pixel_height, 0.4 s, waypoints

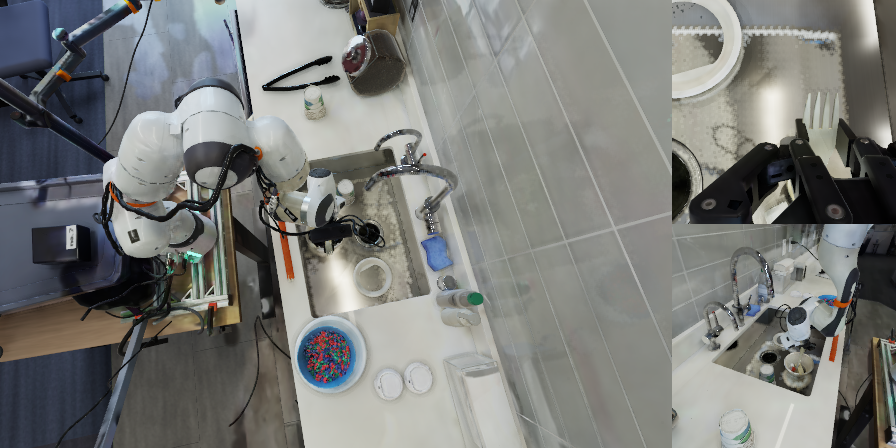R -26 1150 199, 7 85 -52, -99 -2 -17, 27. Camera 1244, 0 97 25, 100 0 0

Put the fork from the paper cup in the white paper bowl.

R329248078504500498473
